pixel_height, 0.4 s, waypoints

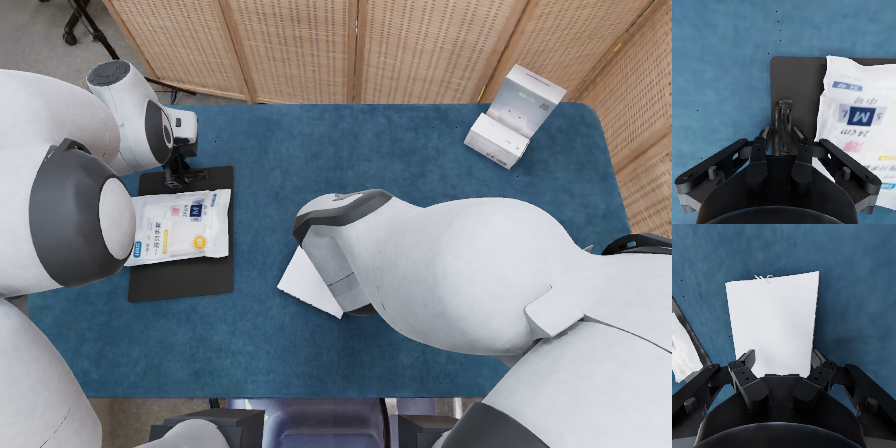R 17 803 229, -34 93 14, 85 36 -39, 85. L -366 818 465, 1 100 0, 10 0 -99, 34. Camera 837, 0 93 38, 100 0 0

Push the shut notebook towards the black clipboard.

R329256026501501497499 L188190036500503500476
